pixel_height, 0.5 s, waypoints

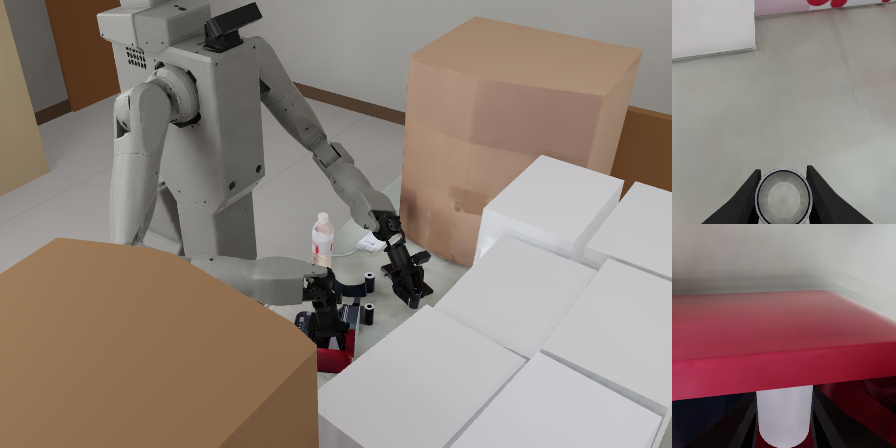R -5 1275 1295, 16 99 -2, 98 -16 -14, 31. L 225 1234 1449, 39 67 -64, -80 -10 -59, 28. Camera 1315, 0 56 83, 100 0 0

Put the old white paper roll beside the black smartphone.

R334346040500500500494 L434317043500496487497
